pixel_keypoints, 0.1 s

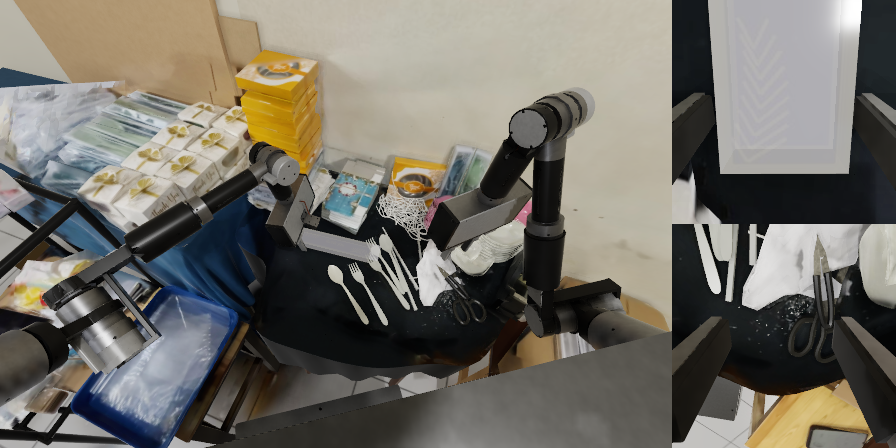R 234 51 627, -1 58 82, 91 -33 25, 41. L -75 34 838, 21 56 80, -27 82 -50, 57. Base. Head -12 57. Camera 723, 0 -58 -82

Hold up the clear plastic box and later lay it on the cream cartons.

R642484500607546501630532499 L458479499468536502476503497 B500500500
